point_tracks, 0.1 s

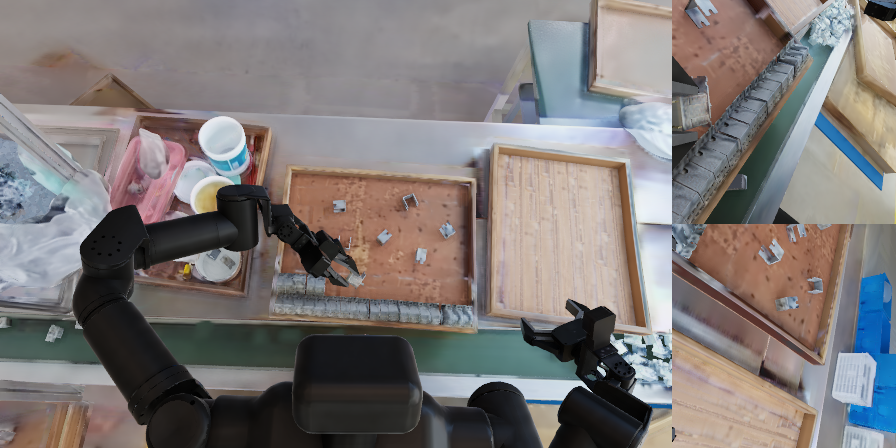R 446 184 1014, -31 -52 80, 93 -32 16, 107. L 27 117 1059, 66 58 48, -69 72 9, 27. Camera 1227, 0 -36 -93
0: (580.8, 348.2, 0.918)
1: (515.1, 318.3, 1.004)
2: (565.2, 298.2, 1.024)
10: (312.0, 246.2, 1.001)
11: (340.9, 282.6, 1.061)
12: (355.1, 268.1, 1.057)

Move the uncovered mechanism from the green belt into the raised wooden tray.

10: (322.0, 239.2, 1.027)
11: (353.9, 271.8, 1.083)
12: (359.9, 265.7, 1.082)
